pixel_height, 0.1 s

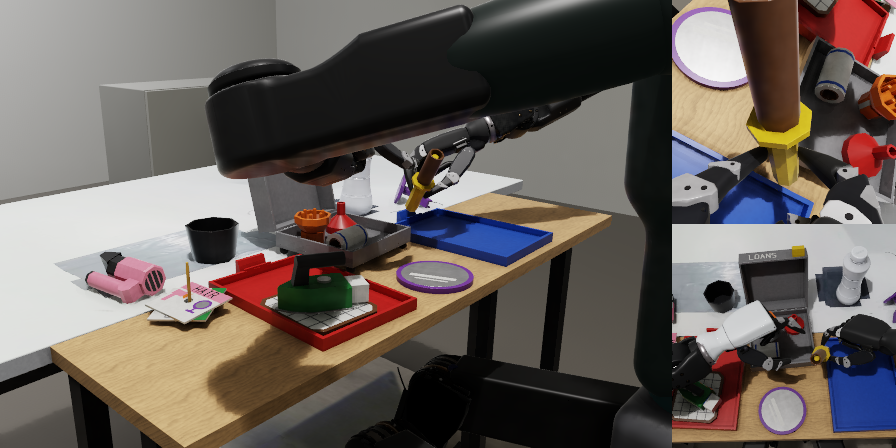R 134 256 1009, -43 74 -51, -90 -34 27, 19, tips 20 73 204, 16 114 201, 3 69 135, -20 76 137, -43 84 138. L 109 169 939, 73 47 50, -17 -59 79, 56, tips 5 77 186, 9 152 181, 20 97 133, 42 104 129, 65 111 125. Camera 349, 0 29 96, 100 0 0

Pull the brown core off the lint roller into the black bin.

R418193093500500500481i500500500l500500500 L413149177501499499488t500500500i500498500
